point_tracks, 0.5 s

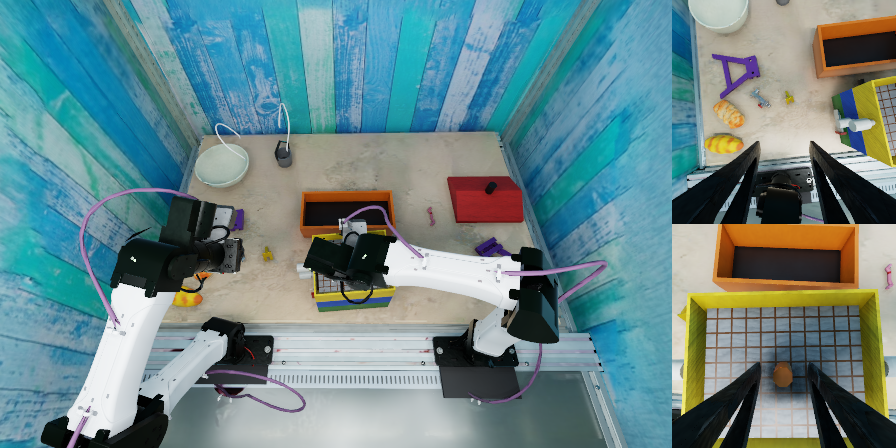R 39 87 743, -1 -2 100, 100 -5 0, 45. L -235 61 679, 8 2 100, 99 8 -8, 51. Camera 852, -2 -49 -87
0: (355.8, 267.9, 0.623)
1: (339.0, 260.5, 0.743)
2: (365.6, 259.1, 0.743)
10: (202.1, 255.8, 0.560)
11: (245.4, 252.8, 0.677)
12: (214.3, 250.0, 0.682)

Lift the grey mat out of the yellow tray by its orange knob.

0: (356.1, 268.2, 0.624)
1: (338.9, 261.6, 0.744)
2: (365.5, 259.9, 0.745)
10: (202.0, 255.9, 0.560)
11: (245.1, 252.9, 0.677)
12: (214.4, 250.2, 0.682)
